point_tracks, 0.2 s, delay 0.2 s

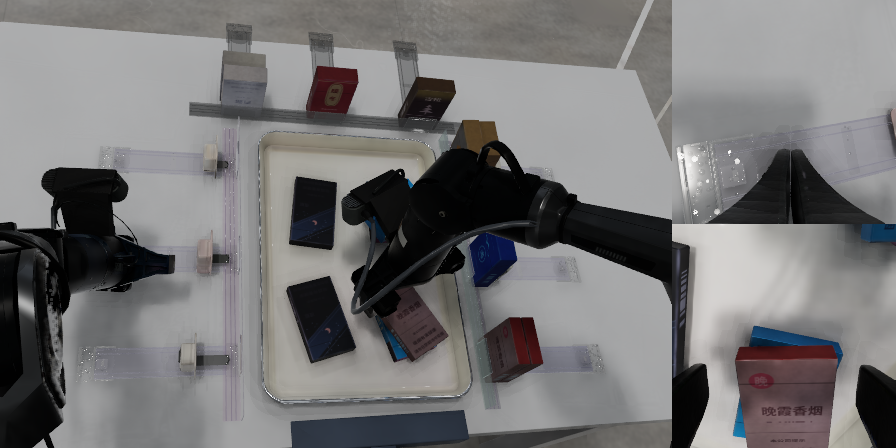R 72 77 750, -16 51 84, 80 -43 41, 77. L -238 39 732, 8 2 100, 100 5 -8, 0. Camera 719, 21 -45 -87
0: (423.1, 238.7, 0.649)
1: (364.1, 307.6, 0.730)
2: (425.4, 269.2, 0.770)
10: (82.8, 261.7, 0.612)
11: (141.0, 257.9, 0.731)
12: (124.5, 257.1, 0.733)

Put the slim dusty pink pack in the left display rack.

0: (422.7, 237.8, 0.649)
1: (365.0, 308.8, 0.729)
2: (425.9, 269.9, 0.769)
10: (82.8, 261.8, 0.612)
11: (141.0, 258.0, 0.731)
12: (124.5, 257.1, 0.732)
